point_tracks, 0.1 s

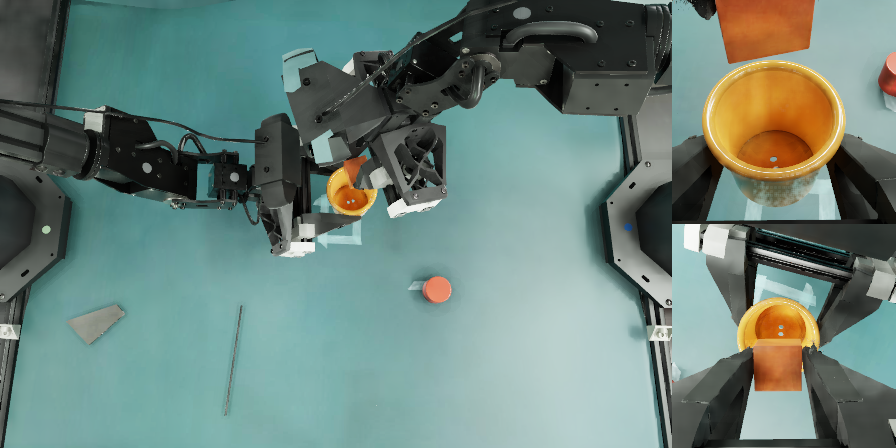R 22 -58 515, -38 33 86, -30 -93 23, 24. L 18 -34 608, 89 6 44, 5 97 -23, 48. Camera 673, 1 -22 -98
0: (415.9, 107.1, 0.411)
1: (363.2, 187.9, 0.510)
2: (350.2, 150.1, 0.520)
10: (257.0, 188.1, 0.555)
11: (352.3, 223.4, 0.600)
12: (349.1, 171.0, 0.616)

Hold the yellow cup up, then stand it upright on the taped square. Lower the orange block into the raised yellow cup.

0: (406.6, 118.6, 0.412)
1: (349.9, 185.9, 0.513)
2: (344.2, 168.5, 0.517)
10: (248.4, 191.2, 0.552)
11: (344.0, 208.8, 0.602)
12: (343.0, 190.5, 0.607)
